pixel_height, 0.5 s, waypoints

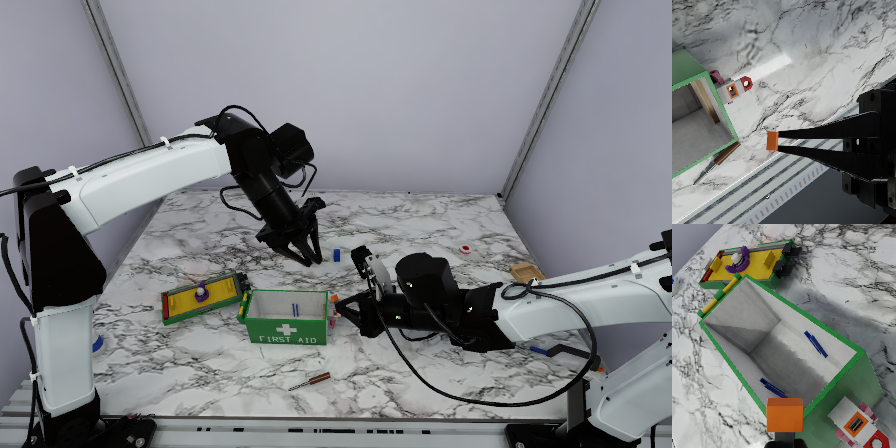R 19 511 366, -81 45 38, 57 47 67, 7. L -37 423 404, 50 84 -22, 81 -54 -24, 22. Camera 643, 1 65 76, 100 -1 0

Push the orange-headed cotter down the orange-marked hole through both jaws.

R338294160509499510493 L312259220500500500499
